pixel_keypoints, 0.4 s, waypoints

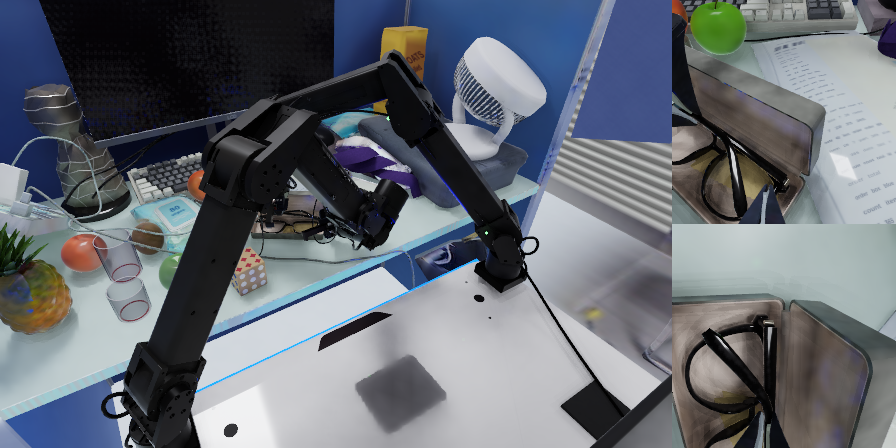R -125 -28 858, 2 53 85, 3 -85 53, 5. L -29 -18 838, -51 -17 84, 84 -31 45, 0. Camera 535, 0 -80 -59

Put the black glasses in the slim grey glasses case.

R435433502443489504444479500 L514499514490483513482488514
